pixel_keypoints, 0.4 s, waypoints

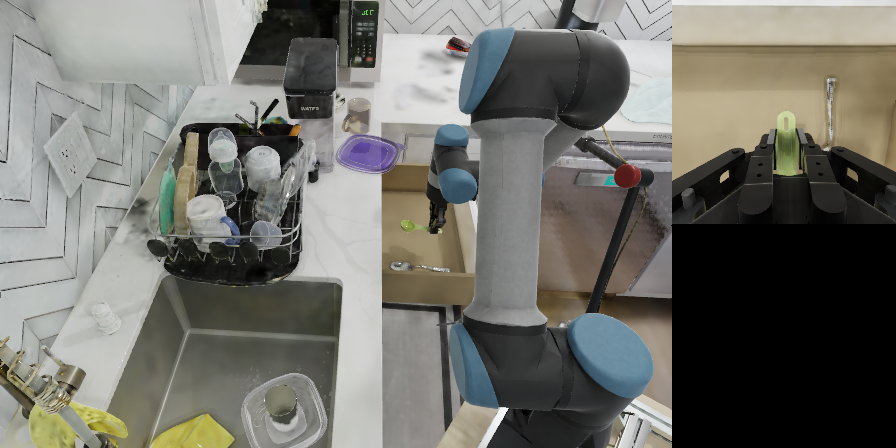R 267 3 1298, 0 72 70, -4 70 -72, 16. Camera 814, 0 -72 -70

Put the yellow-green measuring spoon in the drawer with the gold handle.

R599487544593529537593536547
